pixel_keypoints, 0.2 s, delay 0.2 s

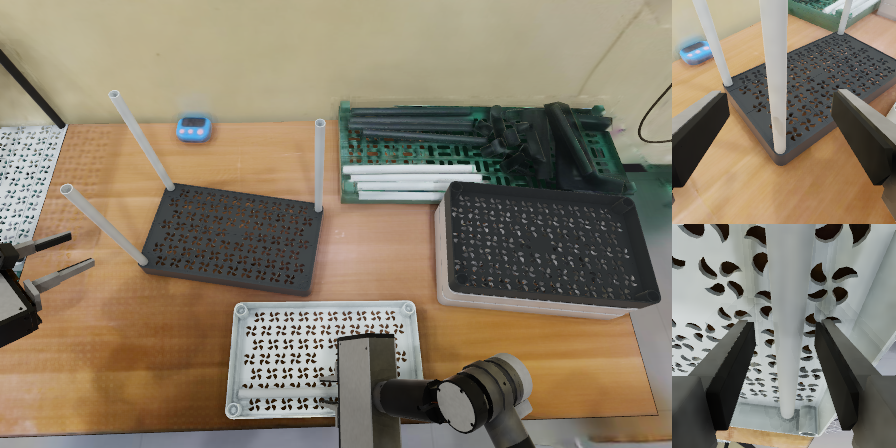R -15 264 640, -47 30 83, 2 94 -33, 27. L -367 39 566, 59 -36 73, 72 64 -27, 50. Camera 718, 5 -44 -90

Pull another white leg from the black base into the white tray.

R533752471491721477491775474 L138603500251564501226519499
